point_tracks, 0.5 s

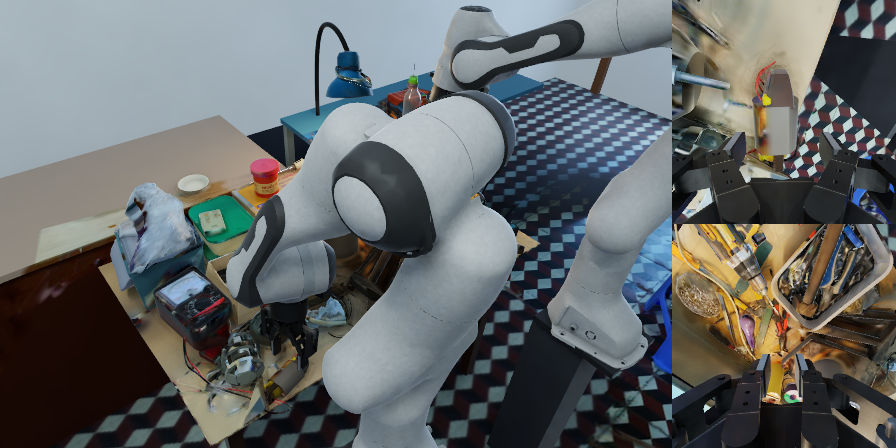R 243 -212 1261, -17 76 63, -17 61 -77, 23. L -97 272 1020, -4 91 41, 79 28 -55, 63. Camera 931, 0 -79 -62
0: (445.4, 98.2, 1.186)
1: (431.0, 137.2, 1.278)
2: (430.7, 145.3, 1.245)
10: (288.8, 306.7, 0.971)
11: (304.1, 364.2, 0.998)
12: (274.5, 347.3, 1.043)

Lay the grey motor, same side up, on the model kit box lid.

0: (445.5, 98.2, 1.186)
1: (431.1, 137.3, 1.278)
2: (430.8, 145.3, 1.245)
10: (291.1, 316.0, 0.988)
11: (305.4, 372.4, 1.015)
12: (276.4, 354.8, 1.061)
